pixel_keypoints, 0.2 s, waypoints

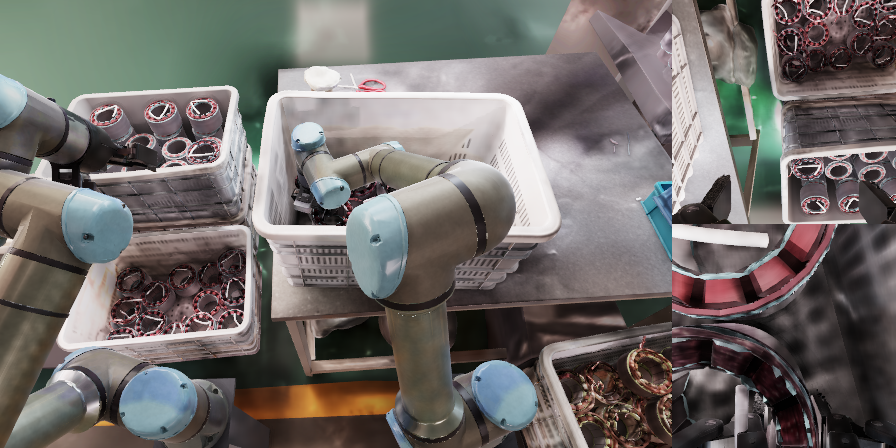R -52 -24 1136, 2 55 84, -95 -26 19, 34. L -383 -108 736, 2 8 100, -100 0 2, 88. Camera 982, -2 -54 -84

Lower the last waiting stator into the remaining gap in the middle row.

R478434468492479470470471472
